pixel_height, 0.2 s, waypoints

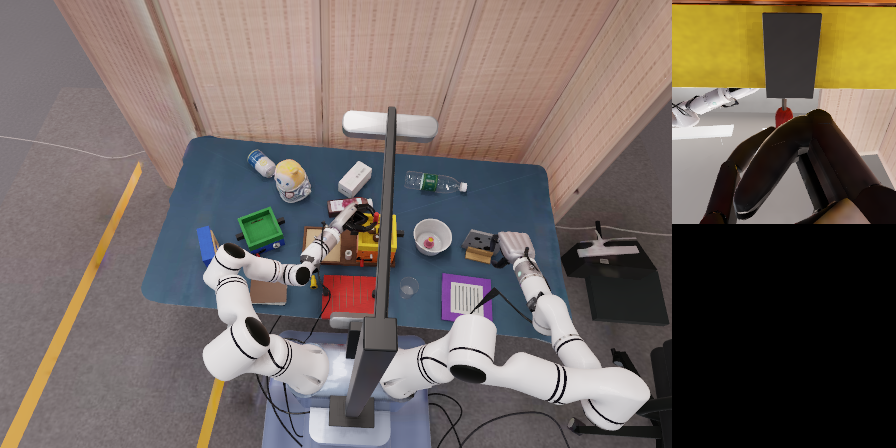R 467 1094 516, -41 90 14, 6 -12 99, 28, tips -17 92 122, -33 116 147, -32 73 91, -46 74 76, -62 80 65. L 132 1100 637, 99 -14 -5, 5 1 100, 13, tips 15 93 112, 41 109 144, 35 74 84, 48 75 70, 64 78 60. Camera 1301, 1 87 49, 100 -1 0

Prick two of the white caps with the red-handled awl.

R493256207500500500506t500501499i500499500 L374218196500500501487t500500500i500500500
